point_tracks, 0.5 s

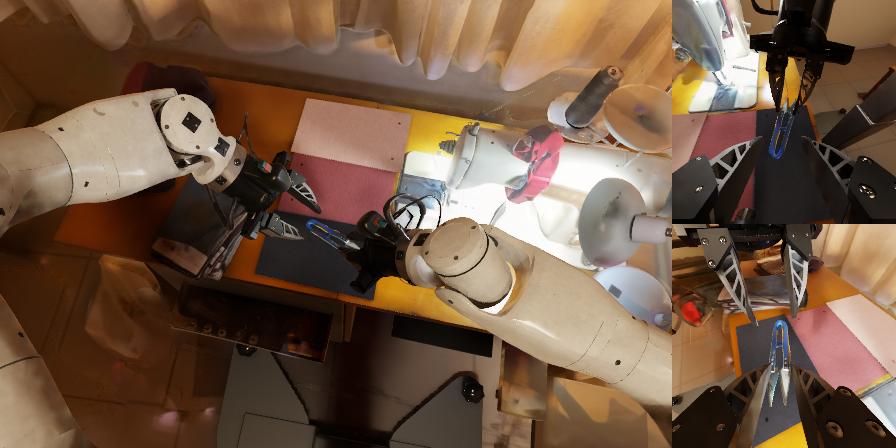R 22 37 773, -59 -7 81, 54 -77 33, 26. L -47 -4 765, 67 50 55, -33 87 -38, 48. Camera 800, -1 -40 -92
0: (399.9, 255.2, 0.676)
1: (342.0, 257.5, 0.765)
2: (356.7, 235.7, 0.780)
10: (250.7, 181.8, 0.699)
11: (299.9, 239.9, 0.752)
12: (314.6, 204.2, 0.777)

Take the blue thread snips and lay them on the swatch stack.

0: (395.9, 254.2, 0.677)
1: (342.3, 250.7, 0.770)
2: (348.7, 241.2, 0.776)
10: (258.1, 171.8, 0.713)
11: (296.6, 237.2, 0.761)
12: (319.3, 205.0, 0.784)
